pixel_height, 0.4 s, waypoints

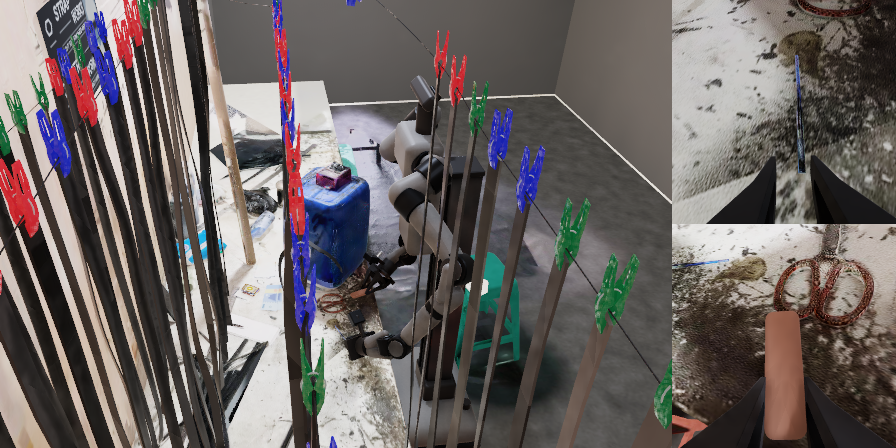R 105 1365 1582, -69 54 -49, -51 12 85, 23. L 44 1379 1339, -44 60 67, 87 8 49, 22. Camera 1405, 0 56 83, 100 0 0

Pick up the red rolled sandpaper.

R365288049498501504477 L349343031502499500501
